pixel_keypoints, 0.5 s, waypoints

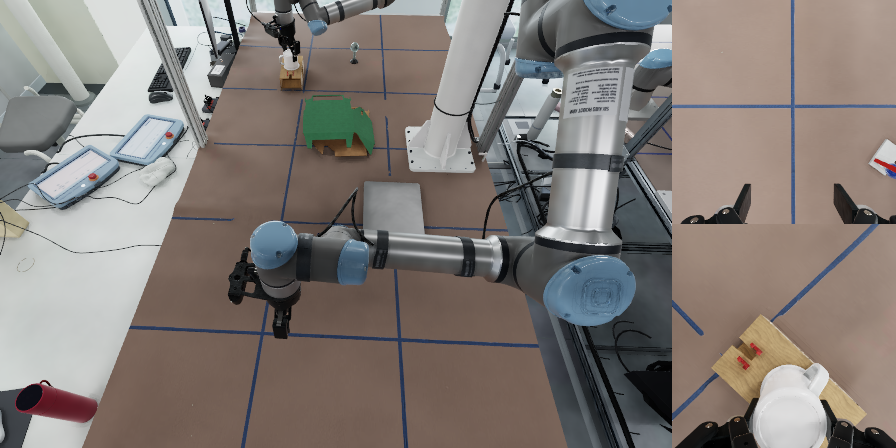R -219 -804 1672, 1 58 82, -67 -60 43, 68. L -113 206 811, -3 57 82, 6 -82 57, 88. Camera 1013, -1 -58 -82

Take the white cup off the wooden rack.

R450189463457233470450228460
